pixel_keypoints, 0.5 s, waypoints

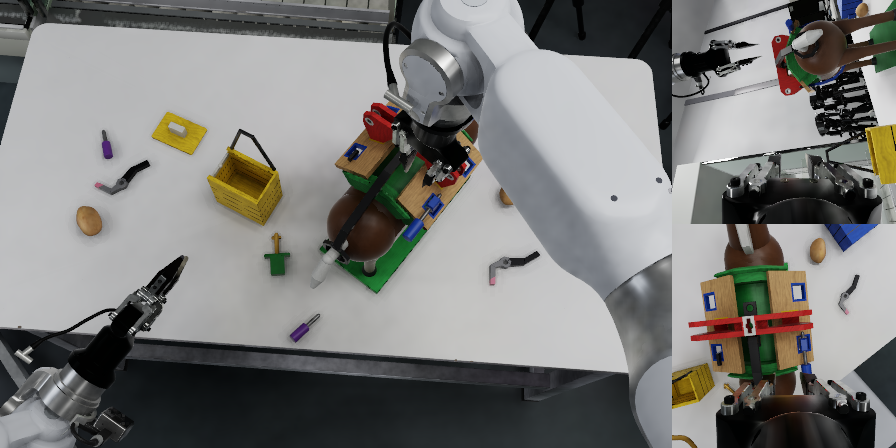R 103 -62 845, -4 34 94, 73 66 -21, 27. L -214 54 909, 63 -77 8, -2 8 100, 27. Camera 1081, 0 -35 -94

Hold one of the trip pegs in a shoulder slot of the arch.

R679397511633436510658482508 L288661500348559502341558497
